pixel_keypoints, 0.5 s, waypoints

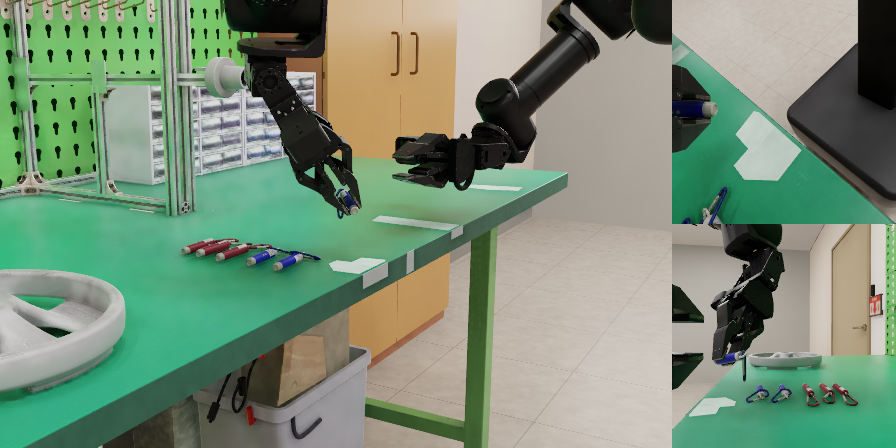R 105 -89 1254, -68 16 -72, 0 98 21, 25. L 18 -31 1129, 50 74 44, -84 54 5, 13. Camera 297, 0 -98 -22

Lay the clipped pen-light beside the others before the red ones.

R612403500567391500567438501 L478357511498480500517472496
